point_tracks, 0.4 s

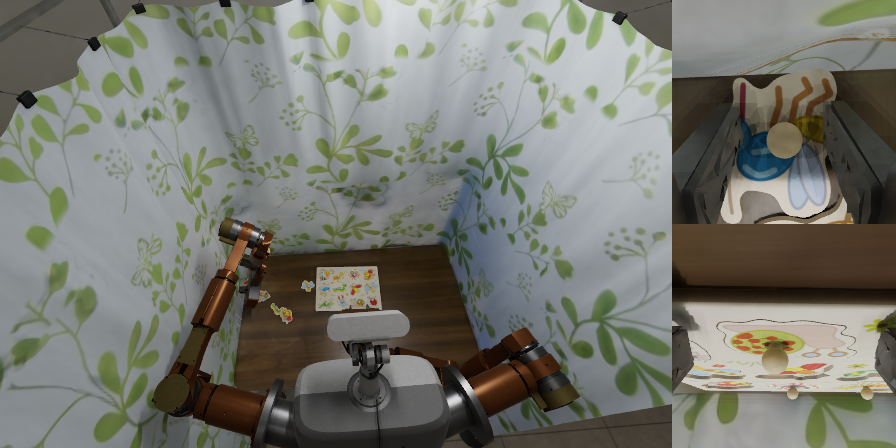R 102 368 1330, -1 -12 99, -100 4 0, 66. L -398 334 1374, -41 58 70, -5 -78 62, 28. Camera 1298, -2 -62 -78
0: (361.5, 319.2, 1.211)
1: (368.7, 307.1, 1.330)
2: (349.3, 307.8, 1.330)
10: (254.2, 285.8, 1.289)
11: (249.2, 292.6, 1.388)
12: (247.8, 302.4, 1.359)

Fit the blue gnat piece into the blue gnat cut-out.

0: (361.4, 319.3, 1.211)
1: (368.7, 307.7, 1.330)
2: (349.5, 308.2, 1.330)
10: (254.2, 285.7, 1.289)
11: (248.8, 295.3, 1.380)
12: (248.2, 299.4, 1.367)
